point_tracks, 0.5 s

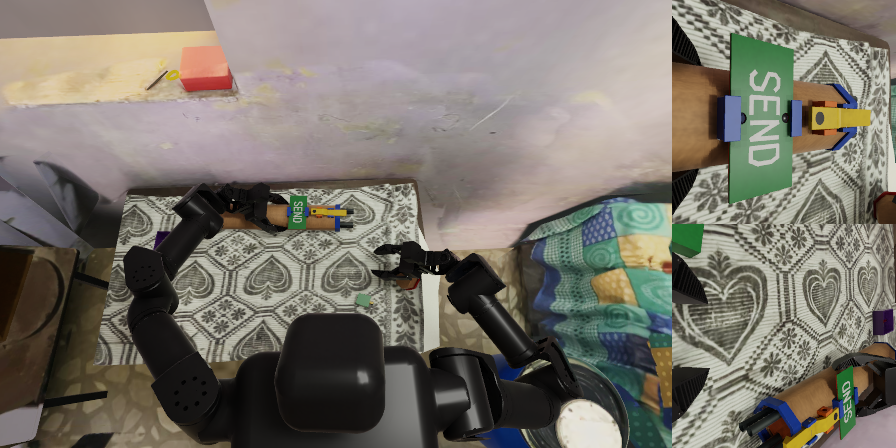R 122 116 1096, -78 7 62, 18 -93 33, 52. L -164 -20 1201, 71 26 65, -2 94 -35, 78. Camera 1153, -1 -35 -94
0: (411.8, 262.1, 1.021)
1: (374.2, 273.8, 1.084)
2: (377.6, 250.9, 1.108)
10: (255.9, 207.5, 1.123)
11: (285.8, 231.7, 1.184)
12: (287.8, 204.4, 1.218)

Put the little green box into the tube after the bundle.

0: (426.2, 307.1, 1.001)
1: (385.0, 307.1, 1.059)
2: (388.6, 292.1, 1.074)
10: (255.9, 207.6, 1.123)
11: (286.0, 229.4, 1.187)
12: (287.6, 206.6, 1.215)
